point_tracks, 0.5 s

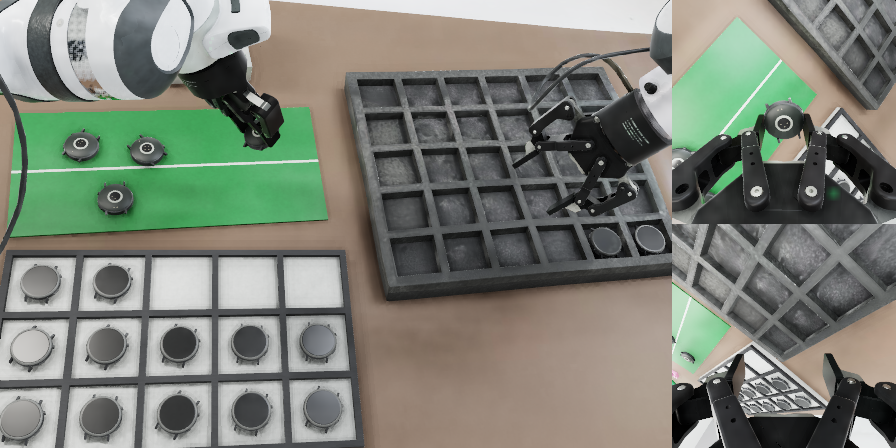R 249 -47 902, -65 45 60, 60 80 5, 70. L -99 -119 914, 30 45 84, 75 44 -50, 46. Camera 858, 15 -51 -85
0: (621.0, 135.5, 0.830)
1: (514.1, 157.5, 0.900)
2: (556.3, 215.0, 0.905)
10: (216.3, 70.6, 0.813)
11: (276.0, 140.0, 0.898)
12: (239.8, 120.6, 0.931)

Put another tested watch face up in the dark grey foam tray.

0: (577.4, 125.7, 0.819)
1: (463.4, 129.9, 0.856)
2: (492.4, 197.3, 0.874)
10: (174.3, 75.7, 0.778)
11: (254.7, 129.0, 0.858)
12: (242.7, 123.4, 0.875)
